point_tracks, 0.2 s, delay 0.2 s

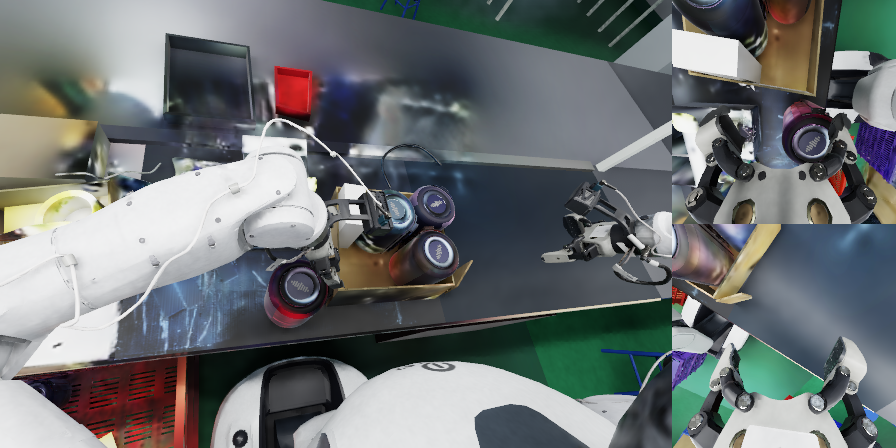R 478 38 689, -51 9 86, 70 -54 47, 120. L -7 52 581, 26 33 91, 18 91 -38, 120. Camera 711, 27 -42 -87
0: (621.7, 238.4, 0.587)
1: (539.3, 260.1, 0.656)
2: (562.8, 224.3, 0.722)
10: (311.1, 231.8, 0.472)
11: (339.2, 288.5, 0.554)
12: (325.8, 217.9, 0.607)

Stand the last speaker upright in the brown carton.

0: (621.6, 238.2, 0.586)
1: (539.2, 260.0, 0.656)
2: (562.8, 224.2, 0.722)
10: (266.5, 265.9, 0.440)
11: (302.2, 322.2, 0.521)
12: (292.8, 244.3, 0.576)
